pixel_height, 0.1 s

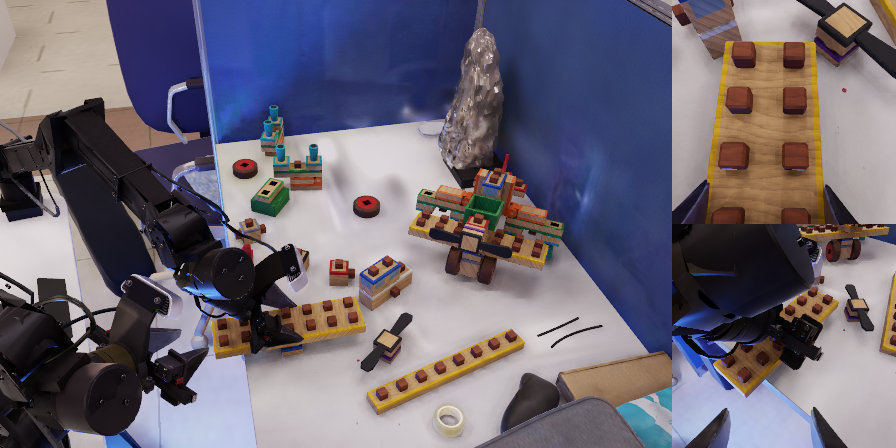R -180 595 504, 53 42 73, 81 0 -59, 46. L -64 701 639, 70 69 16, 22 0 -98, 63. Camera 740, 0 63 78, 100 0 0

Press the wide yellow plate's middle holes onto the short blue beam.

R187345145500500500501 L288330018502502507459
